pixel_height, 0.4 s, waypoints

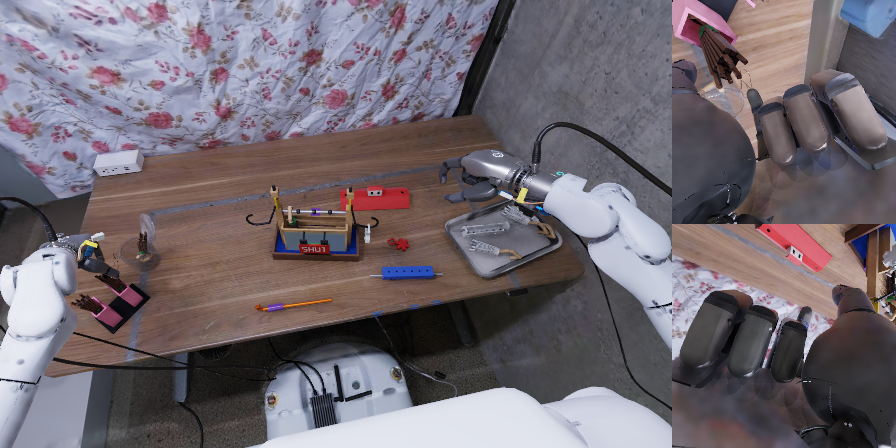R 251 581 495, -40 90 20, 7 24 -97, 28, tips -46 -136 236, -45 -174 240, -20 -140 138, -1 -141 133, 16 -150 128. L -561 735 367, -13 97 -19, -80 1 59, 55, tips -90 131 214, -92 201 219, -43 153 124, -25 150 119, -9 162 112. Camera 878, 0 83 57, 100 0 0

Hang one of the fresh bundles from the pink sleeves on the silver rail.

R446189296500500500502t500499500m500500500r500500500 L110278113499500500499i500500500
